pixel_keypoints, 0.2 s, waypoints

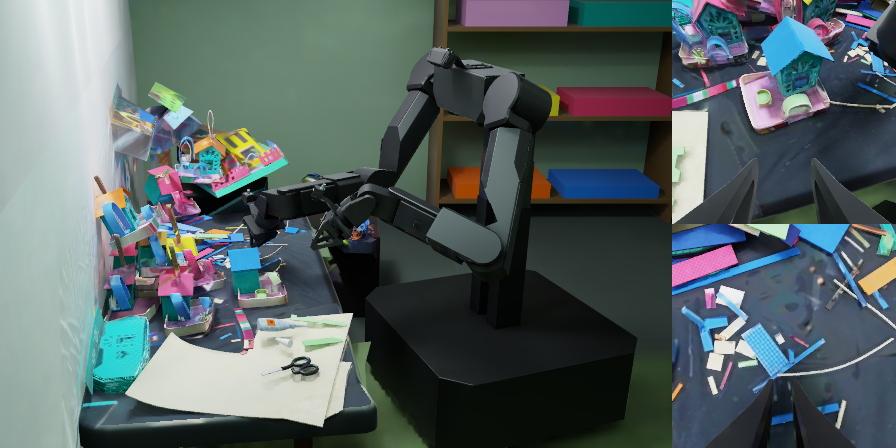R -218 53 2055, -34 67 66, 77 -21 60, 14. L -48 44 1827, -74 61 29, 9 -34 94, 40. Camera 810, 0 -94 -34

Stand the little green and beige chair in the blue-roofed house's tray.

R433487502414533501427528503 L517482500482519502479535498
